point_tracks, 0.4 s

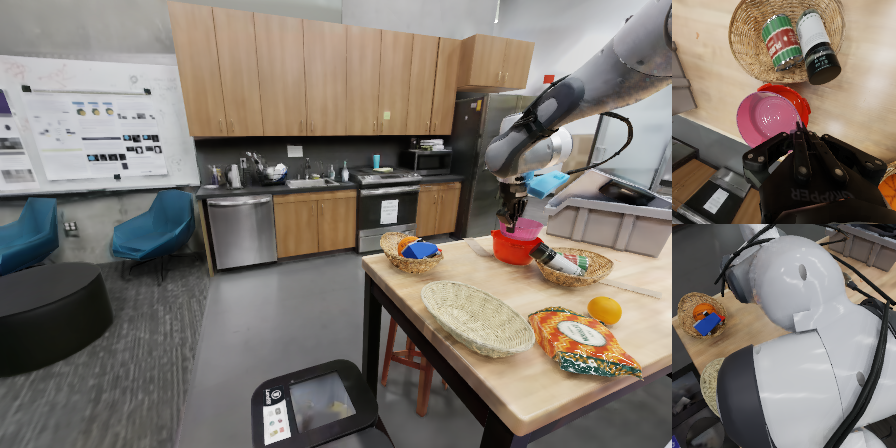R 545 16 840, 21 88 42, -82 39 -41, 3. Camera 414, -1 -94 -33
0: (513.4, 193.1, 0.790)
1: (512.9, 227.5, 0.845)
2: (508.8, 230.5, 0.835)

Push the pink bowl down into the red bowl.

0: (510.7, 204.8, 0.804)
1: (510.2, 238.0, 0.858)
2: (506.7, 240.7, 0.850)
